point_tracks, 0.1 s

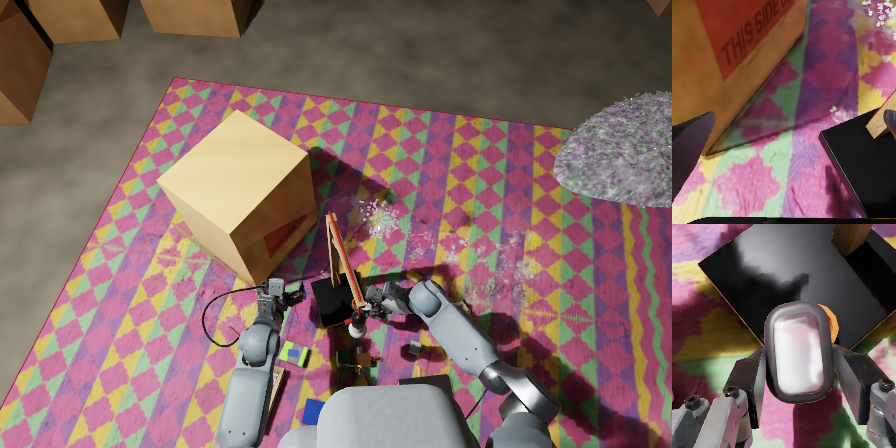R 97 273 1434, -52 23 82, 34 -83 44, 43. L -153 175 1339, 12 -42 90, 99 7 -10, 101. Camera 1476, -2 -48 -88
0: (387.6, 303.5, 1.335)
1: (362.3, 315.2, 1.420)
2: (368.1, 297.8, 1.448)
10: (277.1, 303.1, 1.231)
11: (305.9, 282.3, 1.333)
12: (267.4, 278.8, 1.345)

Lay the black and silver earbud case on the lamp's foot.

0: (375.9, 302.6, 1.328)
1: (353.2, 309.4, 1.421)
2: (354.8, 303.8, 1.430)
